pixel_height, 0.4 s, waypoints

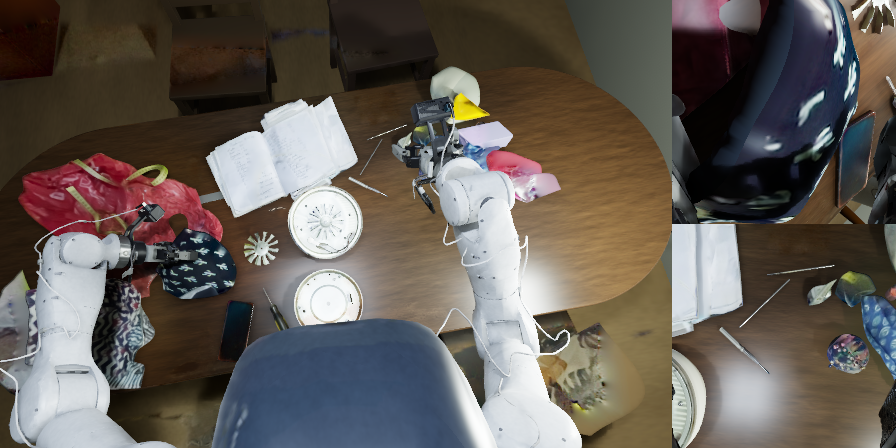R 184 718 400, -20 60 78, 97 0 25, 120. L -401 957 196, 62 78 13, 78 -59 -18, 100. Camera 1030, 0 96 28, 100 0 0

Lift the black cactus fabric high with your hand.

L185257072500503499499
